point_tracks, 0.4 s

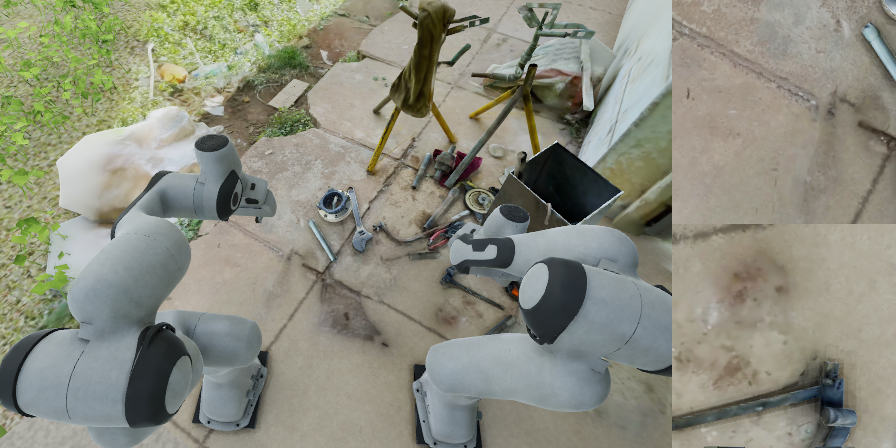R 416 135 1087, -3 57 82, -71 -59 38, 26. L -257 -16 977, 0 54 84, 100 6 -4, 78. Camera 1134, 1 -55 -83
0: (488.3, 248.1, 0.989)
1: (479.7, 273.4, 1.079)
2: (466.8, 263.8, 1.096)
10: (231.1, 190.8, 0.877)
11: (259.6, 219.2, 0.976)
12: (224.1, 217.2, 0.979)

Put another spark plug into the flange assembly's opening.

0: (512.8, 259.7, 0.976)
1: (498.3, 287.3, 1.058)
2: (485.9, 276.4, 1.077)
